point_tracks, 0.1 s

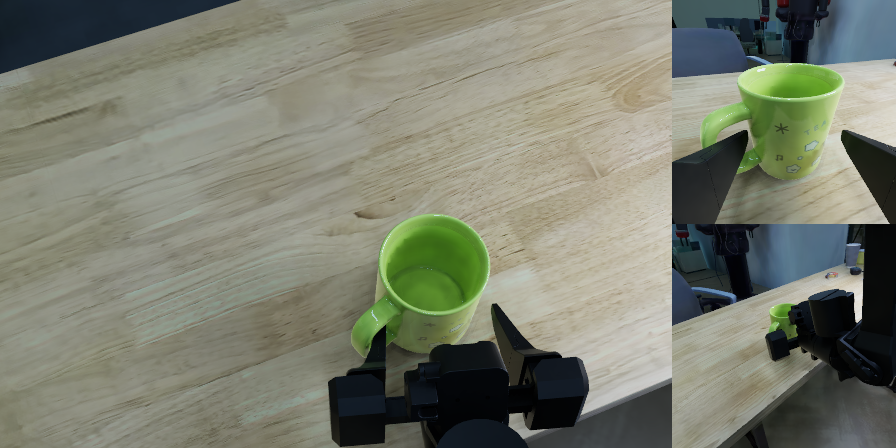R 83 79 712, -8 -73 67, 100 -8 4, 86. Camera 721, 0 -45 -89
0: (467.6, 461.8, 0.631)
1: (373.6, 329.2, 0.710)
2: (506.0, 318.4, 0.714)

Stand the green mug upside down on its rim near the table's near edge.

0: (458.5, 449.6, 0.638)
1: (366.6, 317.6, 0.715)
2: (498.2, 306.8, 0.719)
